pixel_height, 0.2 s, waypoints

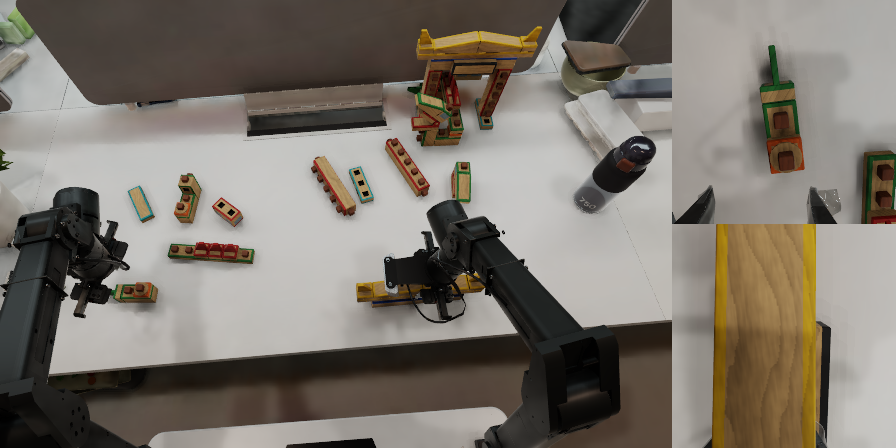R 155 840 286, -25 97 -1, -8 -1 100, 31. L -436 763 277, -20 98 5, 14 -2 99, 44. Camera 903, -2 89 46, 100 2 0

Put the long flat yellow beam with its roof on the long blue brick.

R419288062500500500488 L111280141500500500501
